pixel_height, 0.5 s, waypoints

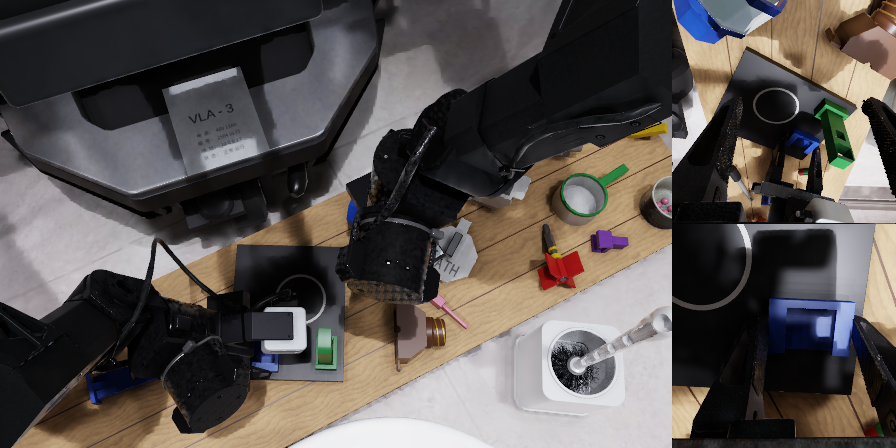R -85 745 122, 43 90 3, 5 1 -100, 47. L 56 631 214, 0 100 1, 48 1 -88, 71. Camera 912, 0 94 35, 100 0 0

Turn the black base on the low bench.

R276339169499457501454 L390244280500501500499
